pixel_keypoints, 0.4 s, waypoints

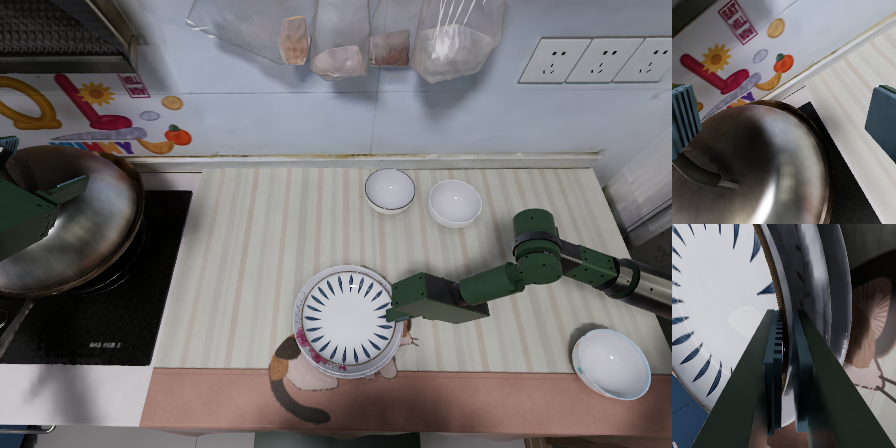R 110 174 668, -56 40 72, 83 29 48, 5. L -370 -72 443, 5 -39 92, 85 51 17, 86. Camera 718, -1 -49 -87

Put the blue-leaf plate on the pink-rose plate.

R603613500547632495561637503 L122461501
